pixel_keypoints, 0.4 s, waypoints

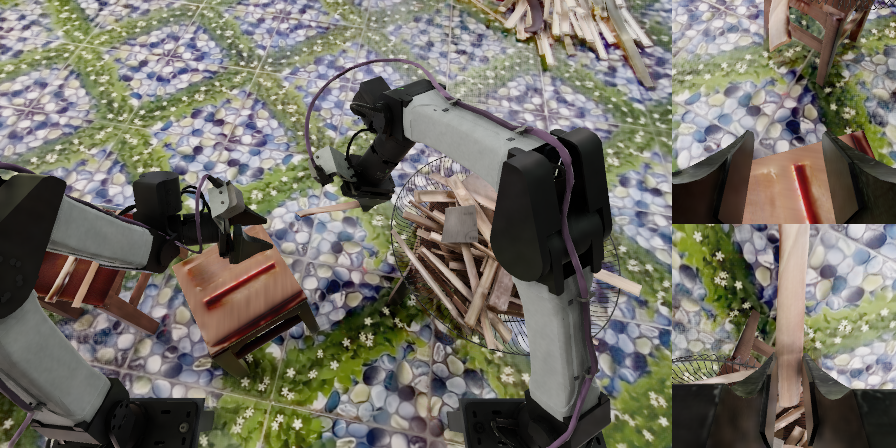R 56 -44 696, -43 54 73, -23 -84 49, 18. L -142 16 679, 91 -10 41, 30 83 -47, 55. Camera 986, 2 -47 -88

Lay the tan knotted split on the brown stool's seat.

R548414534517478532514466518 L365517499435531501425480501
